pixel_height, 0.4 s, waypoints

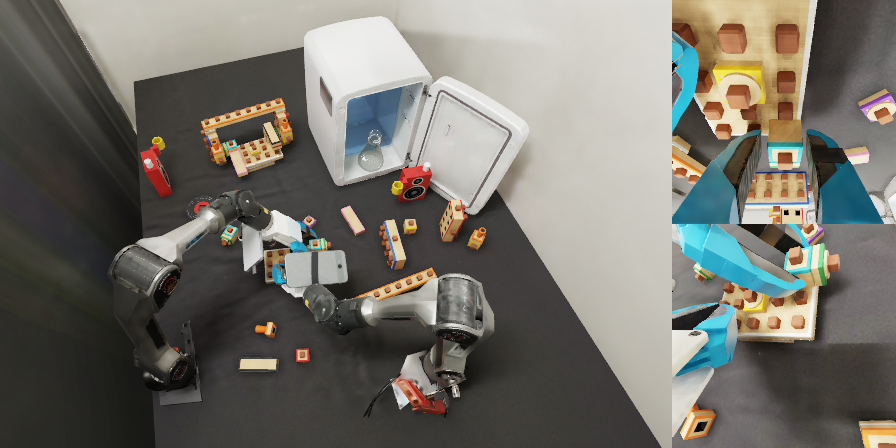R -137 970 434, -44 62 65, 89 40 22, 0. L -50 973 506, 49 87 7, -15 0 99, 40. Camera 1030, 1 86 51, 100 -1 0

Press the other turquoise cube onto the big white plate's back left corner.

R279268065502500502500 L314244063502500498501
